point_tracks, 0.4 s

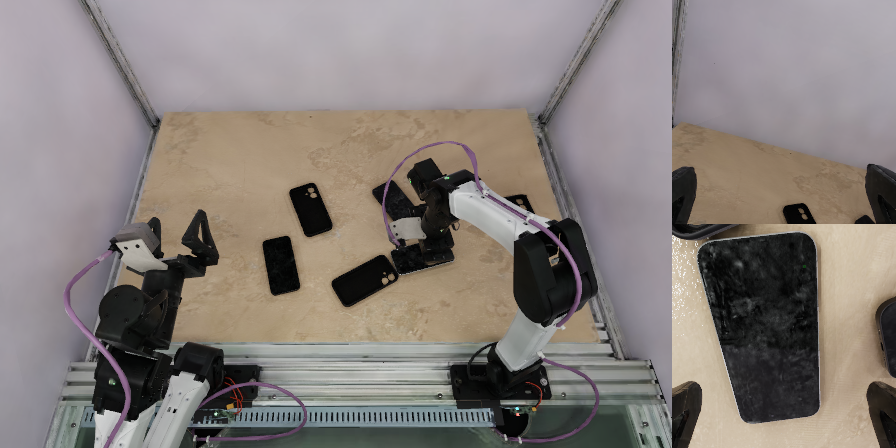R 211 45 994, 0 44 90, -17 -88 43, 88. L -260 -4 696, 4 -89 45, 93 -13 -33, 88. Camera 950, -1 -50 -87
0: (437.2, 220.1, 0.886)
1: (432.3, 264.4, 0.971)
2: (420.0, 222.8, 1.017)
10: (161.3, 292.3, 0.642)
11: (204.7, 217.3, 0.678)
12: (151.5, 226.0, 0.714)

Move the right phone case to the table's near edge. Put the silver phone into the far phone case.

0: (432.6, 221.7, 0.890)
1: (431.6, 267.8, 0.968)
2: (415.2, 228.1, 1.020)
